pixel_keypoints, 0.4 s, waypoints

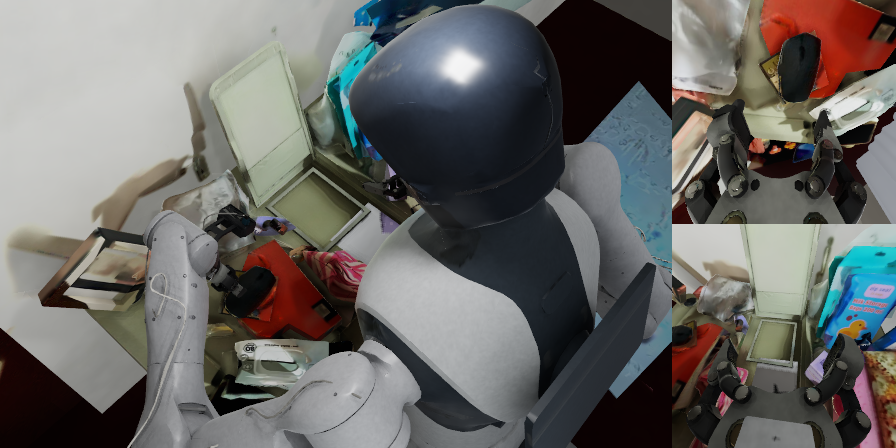R 90 -125 1340, -79 -35 50, 58 -69 44, 121. L -221 109 1254, 12 31 94, 81 53 -27, 83. Camera 1319, 0 -52 -86

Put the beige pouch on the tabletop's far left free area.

L426493563443564546423509556
